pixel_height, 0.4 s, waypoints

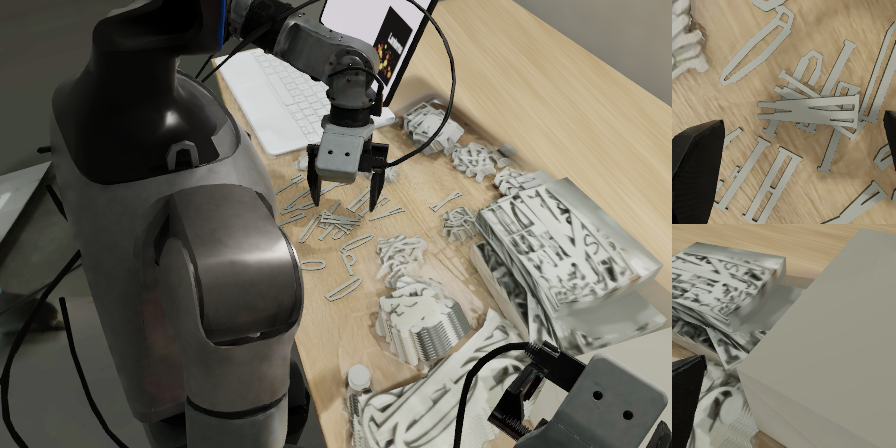R 206 451 237, 59 31 74, 77 6 -64, 82. L 11 581 580, -5 95 -30, -98 0 18, 63. Camera 622, 0 73 68, 100 0 0

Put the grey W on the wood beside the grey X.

R602396171 L341204039500502499501
